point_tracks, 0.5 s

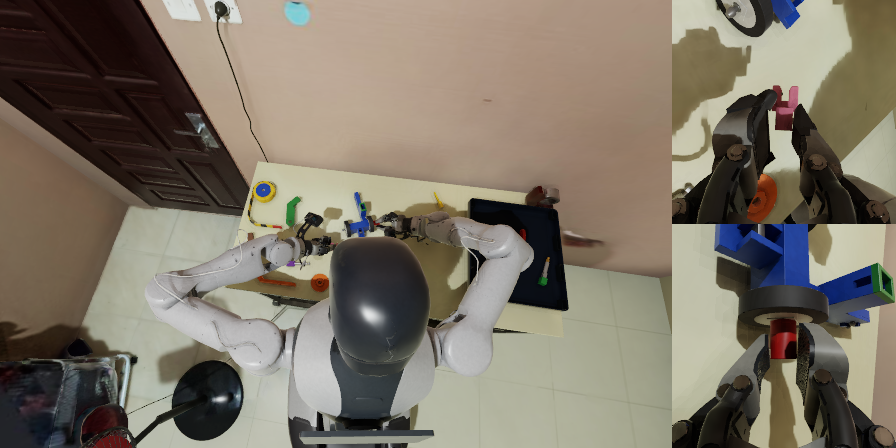R 171 -3 1259, -85 -5 52, -16 -92 -35, 20. L -17 82 1154, 72 -1 70, 68 23 -70, 12. Camera 1227, -1 -34 -94
0: (406.6, 224.8, 1.197)
1: (378.6, 227.8, 1.267)
2: (377.5, 218.7, 1.252)
10: (306.2, 248.1, 1.071)
11: (334.3, 247.1, 1.143)
12: (328.6, 244.7, 1.165)

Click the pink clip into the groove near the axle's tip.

0: (406.6, 224.7, 1.197)
1: (378.3, 225.6, 1.263)
2: (377.7, 221.0, 1.256)
10: (307.9, 245.5, 1.071)
11: (334.9, 241.7, 1.146)
12: (331.3, 242.3, 1.160)
